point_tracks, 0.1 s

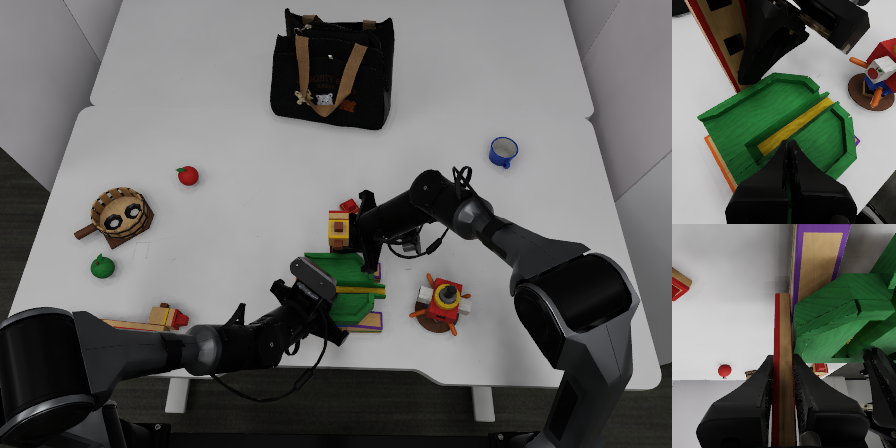R 10 36 823, -63 34 70, -1 90 -45, 16. L -10 127 792, 46 -15 88, 77 56 -31, 0. Camera 848, 0 -45 -90
0: (389.7, 220.7, 0.739)
1: (341.7, 235.0, 0.830)
2: (341.6, 253.2, 0.815)
10: (292.4, 321.2, 0.687)
11: (334.6, 301.5, 0.789)
12: (325.7, 294.4, 0.795)

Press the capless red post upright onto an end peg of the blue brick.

0: (389.7, 220.7, 0.739)
1: (341.7, 231.9, 0.833)
2: (341.6, 256.4, 0.812)
10: (288.9, 329.5, 0.698)
11: (328.6, 314.0, 0.803)
12: (320.1, 306.7, 0.809)
